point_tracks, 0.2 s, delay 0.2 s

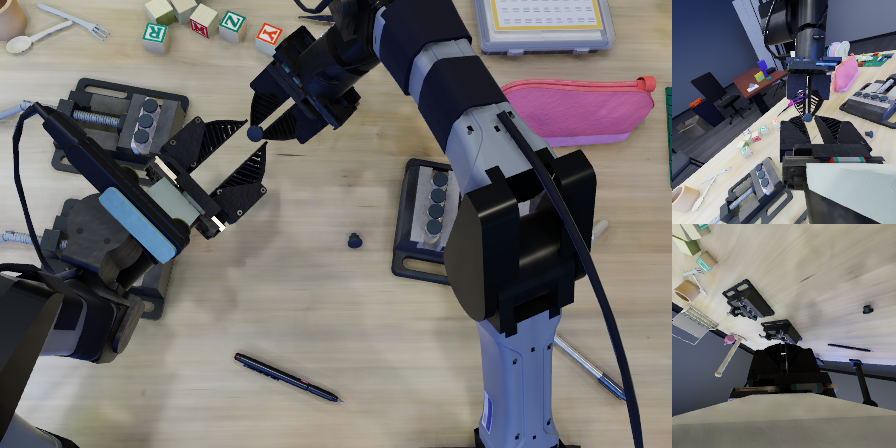R -81 -112 794, -61 38 69, 66 73 18, 10. L -94 -95 773, 66 -68 31, 66 72 18, 31. Camera 859, 7 -33 -94
0: (328.7, 68.5, 0.711)
1: (255.4, 115.0, 0.792)
2: (273.3, 135.0, 0.797)
10: (170.5, 211.3, 0.736)
11: (266.5, 154.5, 0.778)
12: (234.5, 119.6, 0.768)

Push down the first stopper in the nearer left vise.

0: (328.6, 68.5, 0.711)
1: (258.4, 118.4, 0.793)
2: (270.3, 131.8, 0.796)
10: (171.5, 211.7, 0.740)
11: (267.1, 156.4, 0.784)
12: (235.0, 121.2, 0.775)
